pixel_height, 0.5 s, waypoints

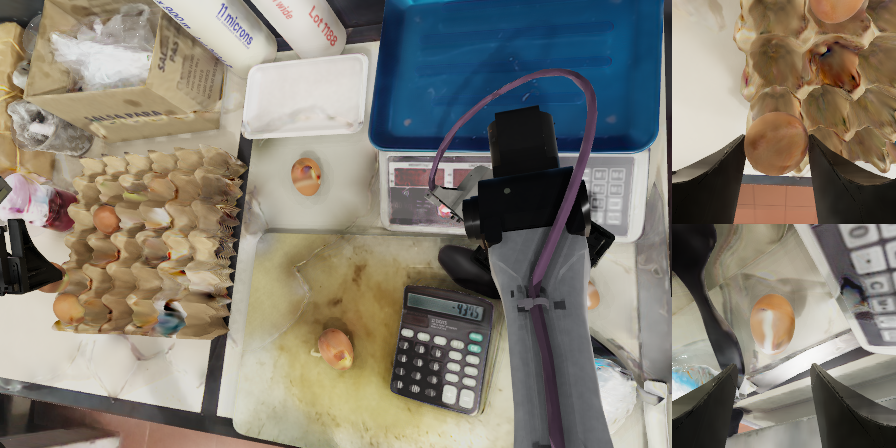R 11 667 81, 0 100 1, 66 -1 75, 52. L -706 594 116, 1 94 34, 100 1 -7, 45. Camera 744, -36 90 23, 93 37 0

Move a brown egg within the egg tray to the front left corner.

R569278077500500500499 L044273143500499499486
